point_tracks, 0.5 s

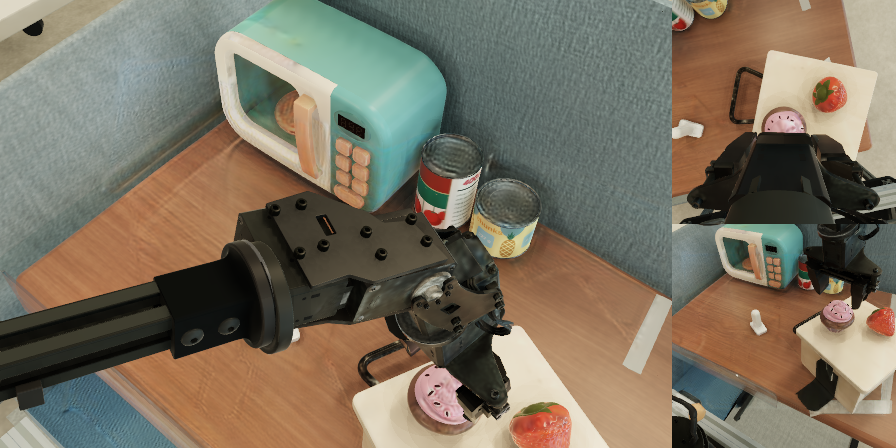R 72 92 467, 22 47 85, 60 63 -50, 47. Camera 600, 0 -62 -78
0: (427.7, 294.5, 0.365)
1: (414.7, 331.2, 0.484)
2: (485.6, 407.6, 0.450)

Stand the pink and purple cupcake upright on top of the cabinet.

0: (428.5, 261.8, 0.342)
1: (419.0, 306.4, 0.462)
2: (493.7, 387.0, 0.427)
